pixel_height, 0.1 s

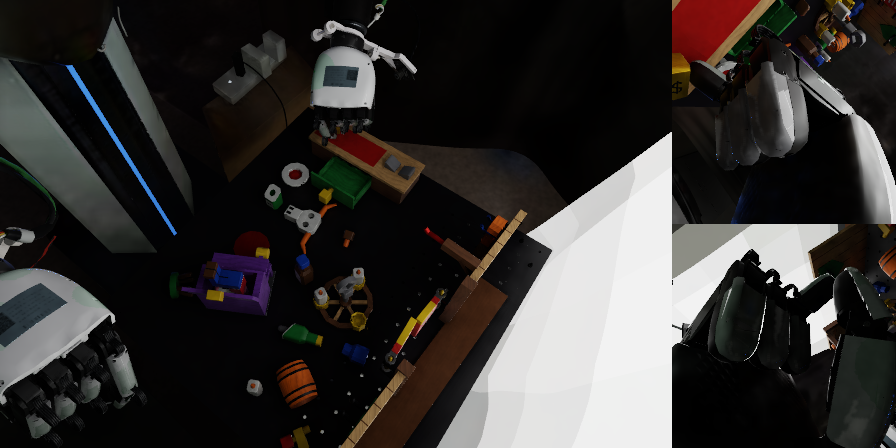R -202 451 65, 53 85 -2, -72 46 51, 0, tips 39 84 66, 39 59 69, 24 75 5, 40 72 -8, 55 71 -20. L -5 607 520, -34 94 8, -10 5 -99, 17, tips 19 -93 79, 18 -49 81, 14 -73 18, 31 -74 7, 48 -74 -3. Camera 665, 0 88 48, 100 0 0

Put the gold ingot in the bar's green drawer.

R118394214t500500500i500500500 L334120072500500499483t500499500i500501500m500500500
